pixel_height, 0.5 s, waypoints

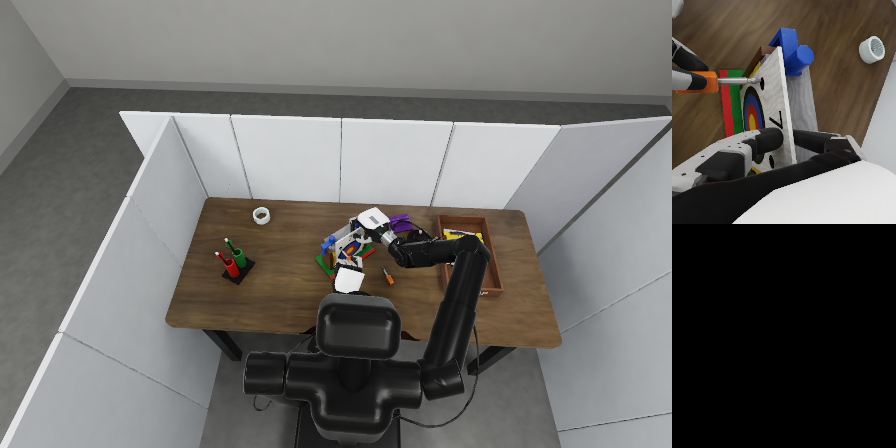R 55 1080 705, -58 81 12, -43 -43 80, 4, tips -5 132 176, -4 154 173, -14 122 115, -33 124 111, -52 127 109. L 41 1110 612, 2 35 93, 51 -81 30, 16, tips 9 126 177, 7 160 174, 17 124 115, 36 124 110, 55 128 108. Camera 1253, -1 82 57, 100 1 0

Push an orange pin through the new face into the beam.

R353234173500500500496t500500500i500500500l500500500 L348259142500501500484t500500500i500500500r500500500
